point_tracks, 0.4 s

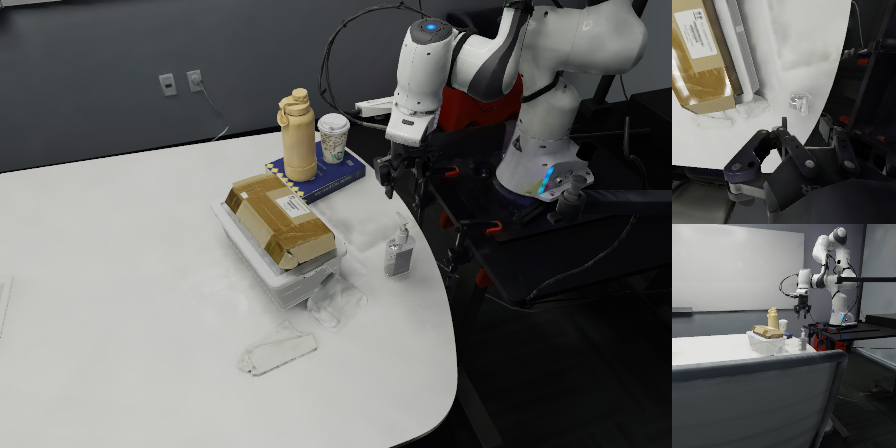R 138 -72 1029, -5 71 70, 92 -24 31, 53. Camera 935, 0 -71 -70
0: (409.9, 143.4, 0.944)
1: (385.6, 194.0, 1.018)
2: (416.0, 186.4, 1.040)

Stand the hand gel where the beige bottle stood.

0: (415.2, 144.9, 0.945)
1: (393.4, 196.3, 1.018)
2: (423.9, 187.5, 1.039)
